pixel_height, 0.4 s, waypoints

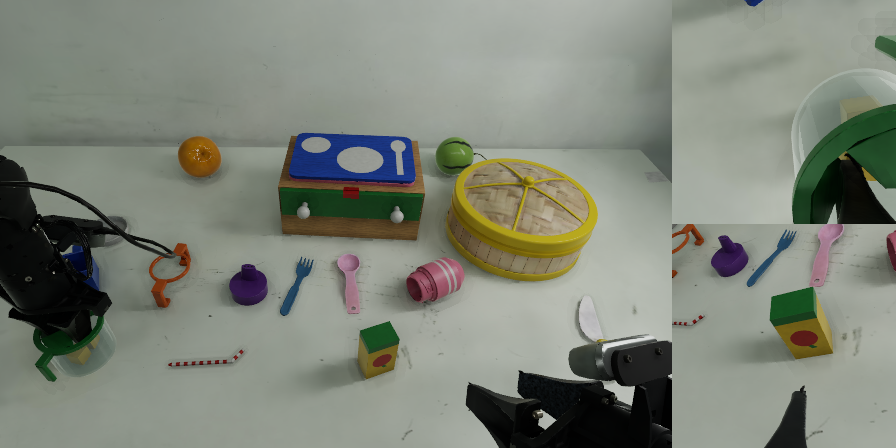R 164 394 199, -50 50 71, 86 35 36, 66. L -323 465 313, 0 100 -1, 98 0 -20, 25. Camera 520, 1 67 74, 100 -1 0

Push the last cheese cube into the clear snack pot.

R424386089526507479499 L059309097503500500501
